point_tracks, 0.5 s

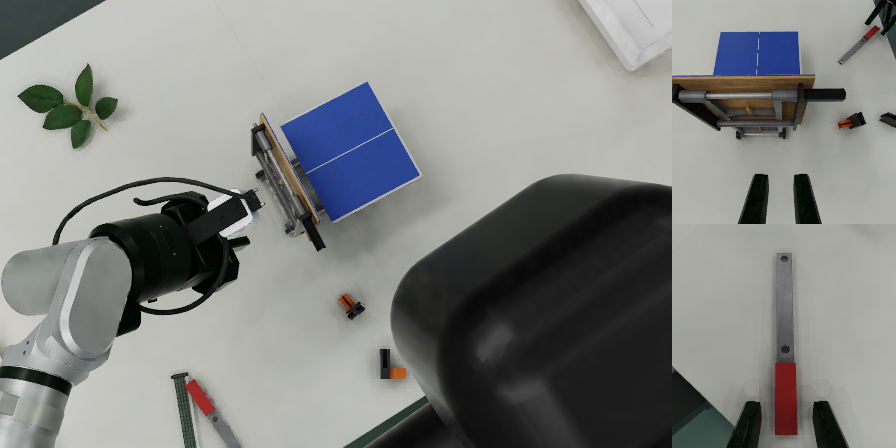R 294 89 1146, -47 -2 88, 31 -94 14, 35. L -127 13 995, 54 -17 82, 47 88 -13, 17. Camera 1167, 0 -16 -99
0: (618.1, 297.5, 1.040)
1: (545.1, 307.9, 1.142)
2: (556.1, 269.8, 1.150)
10: (157.1, 255.0, 0.896)
11: (236.6, 248.6, 0.992)
12: (222.8, 221.6, 0.997)

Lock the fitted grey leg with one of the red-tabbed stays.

0: (614.3, 297.1, 1.047)
1: (545.4, 295.4, 1.151)
2: (549.4, 281.6, 1.154)
10: (156.9, 255.1, 0.896)
11: (236.5, 248.8, 0.993)
12: (222.7, 221.8, 0.997)
